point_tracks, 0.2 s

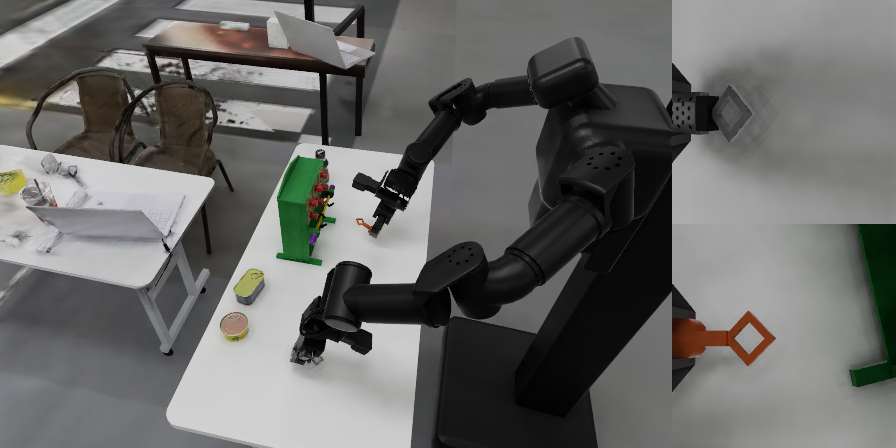R 127 21 1409, -26 66 71, 41 -59 70, 25. L -96 328 1111, -42 63 66, -11 68 -72, 28. Camera 1042, 0 -73 -69
0: (388.9, 204.6, 1.324)
1: (373.2, 234.7, 1.393)
2: (378.2, 226.2, 1.425)
10: (316.5, 332.2, 1.032)
11: (296.2, 363.0, 1.093)
12: (299.5, 346.0, 1.128)

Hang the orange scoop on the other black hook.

0: (389.7, 205.0, 1.334)
1: (370.3, 229.7, 1.412)
2: (372.4, 226.0, 1.426)
10: (316.6, 332.2, 1.032)
11: (297.3, 358.0, 1.103)
12: (298.6, 350.8, 1.118)
